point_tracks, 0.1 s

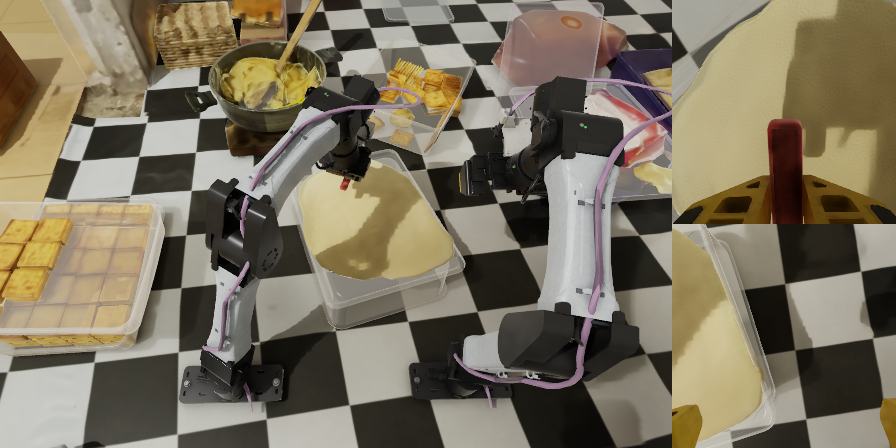R 293 -73 701, -2 12 99, 100 -2 2, 94. L 28 -111 842, 13 28 95, 93 31 -22, 14. Camera 842, 2 -56 -83
0: (532.4, 166.2, 0.582)
1: (466.2, 184.4, 0.699)
2: (528.7, 183.3, 0.702)
10: (342.9, 147.2, 0.728)
11: (356.4, 175.4, 0.838)
12: (341.6, 171.0, 0.846)

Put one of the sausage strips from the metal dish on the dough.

0: (532.4, 166.2, 0.582)
1: (466.2, 184.3, 0.699)
2: (528.7, 183.3, 0.702)
10: (362.6, 148.4, 0.753)
11: (371.6, 175.9, 0.864)
12: (358.4, 171.6, 0.870)
